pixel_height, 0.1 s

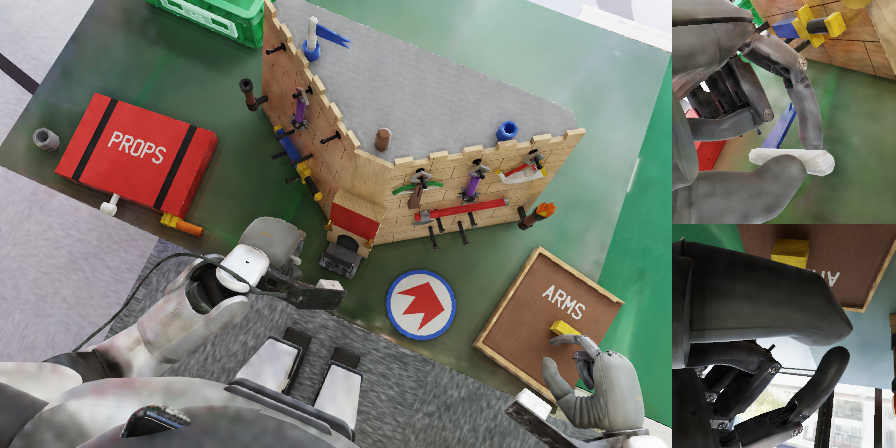R 322 786 -5, -39 85 34, 33 -21 92, 21, tips 97 101 120, 79 147 118, 44 105 59, 26 112 67, 5 111 69. L -76 913 164, -8 100 -6, -48 -9 -88, 9, tips 46 -112 134, 37 -141 127, 12 -108 69, -7 -113 76, -29 -111 74. Camera 974, 0 97 24, 100 0 0

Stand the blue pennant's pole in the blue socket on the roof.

R533346193497497527504t500501500i500500500 L296257098491509479491t500500500
